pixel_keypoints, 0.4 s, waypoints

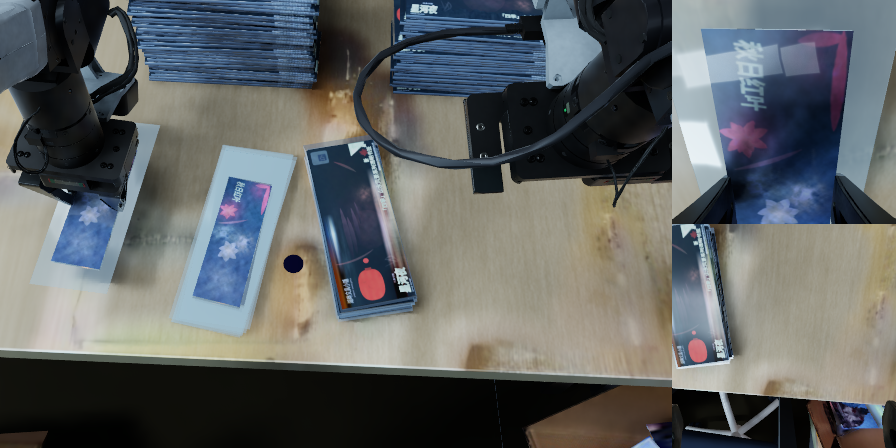R 159 -47 571, -5 19 98, 100 -6 7, 98. L -241 -29 749, -5 50 86, 99 14 -2, 47. Camera 714, 5 -46 -89

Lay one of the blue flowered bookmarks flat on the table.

R683326602571428577710411578 L176327489245444493186429494
